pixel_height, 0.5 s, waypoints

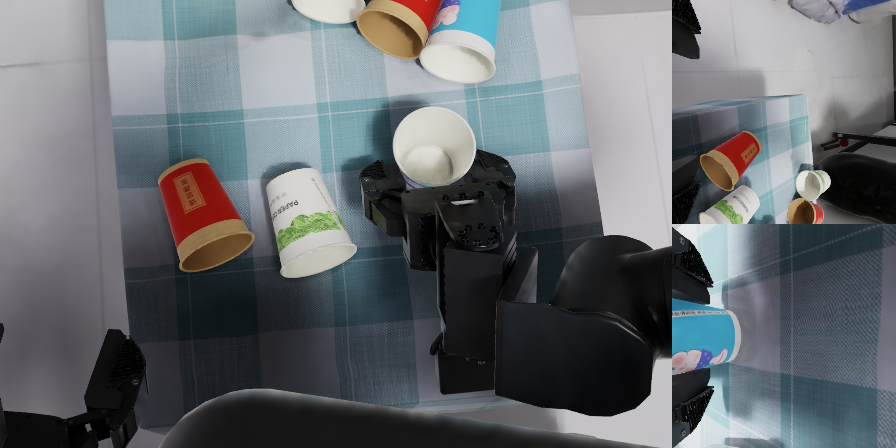R 87 897 251, -6 79 60, -100 0 -10, 59. L -218 772 89, 4 60 80, 100 0 -5, 82. Camera 928, 0 98 21, 100 0 0

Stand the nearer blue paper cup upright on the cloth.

R428167022500501500498
